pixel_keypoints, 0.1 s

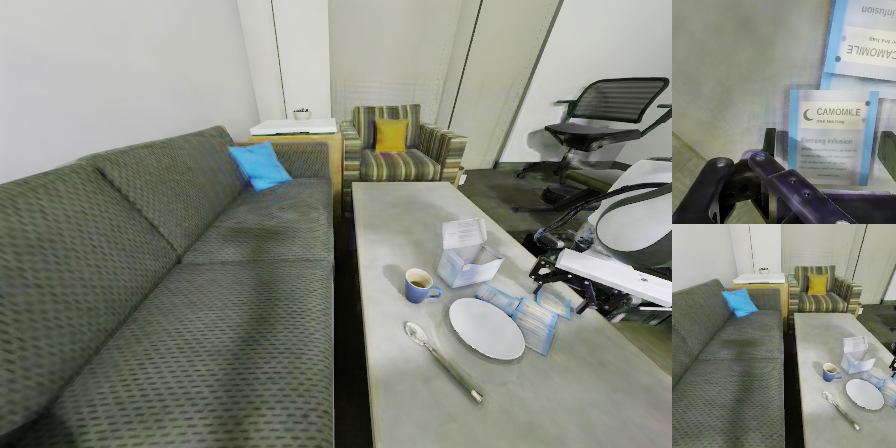R 540 188 517, 2 84 55, -71 -38 59, 75. Camera 457, -2 -84 -54

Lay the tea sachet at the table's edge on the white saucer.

R743564520742635512689599520
